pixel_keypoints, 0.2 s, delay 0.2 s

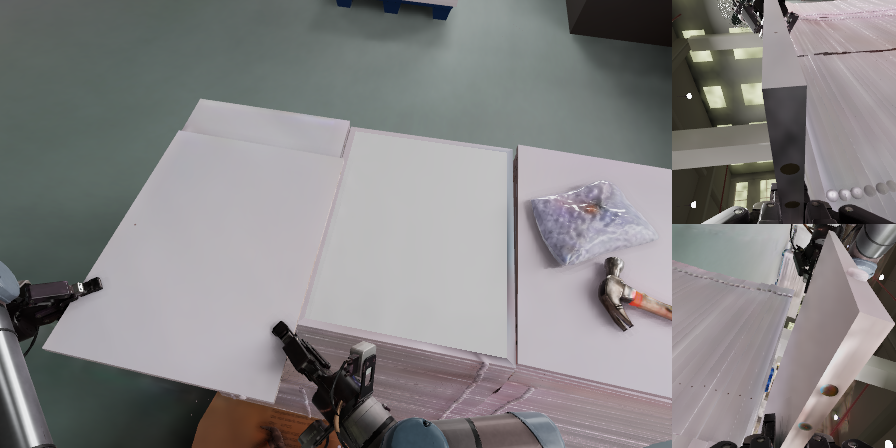R -87 180 724, -67 -62 42, -22 -37 -90, 20. L -426 113 764, 88 -37 28, -6 51 86, 14. Camera 768, 0 -56 -83

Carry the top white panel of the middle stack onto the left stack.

R487743527444663512440661537 L188644525262603516257598533
